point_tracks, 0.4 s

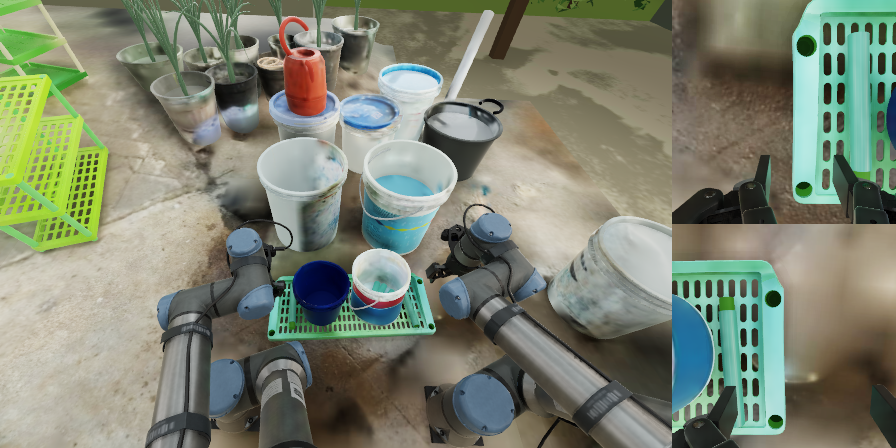R 344 178 896, -4 55 83, 100 -2 5, 88. L -219 231 882, -3 61 79, 100 -2 6, 45. Camera 976, 3 -64 -77
0: (460.1, 263.6, 0.796)
1: (428.2, 280.6, 0.893)
2: (461.5, 279.7, 0.898)
10: (258.7, 280.5, 0.787)
11: (276.3, 297.7, 0.883)
12: (255.2, 298.5, 0.880)

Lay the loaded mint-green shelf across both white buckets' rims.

0: (454.0, 274.5, 0.819)
1: (424.1, 292.6, 0.910)
2: (456.7, 291.4, 0.917)
10: (258.7, 280.5, 0.787)
11: (276.3, 297.7, 0.883)
12: (255.3, 298.5, 0.880)
